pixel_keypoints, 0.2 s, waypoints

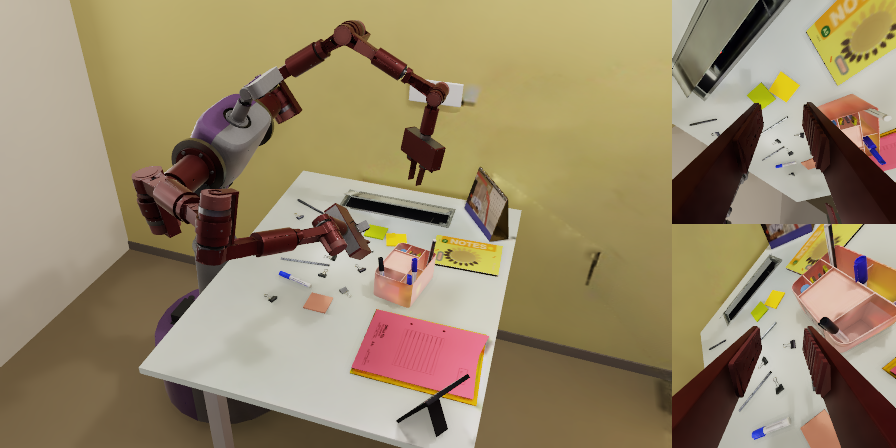R 82 41 1832, 41 16 90, 46 81 -35, 34. L 273 -156 2038, -13 81 57, 54 54 -65, 33. Camera 1279, 0 -83 -56

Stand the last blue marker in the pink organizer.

R511512502520509503530535502 L586387500582437502575428498
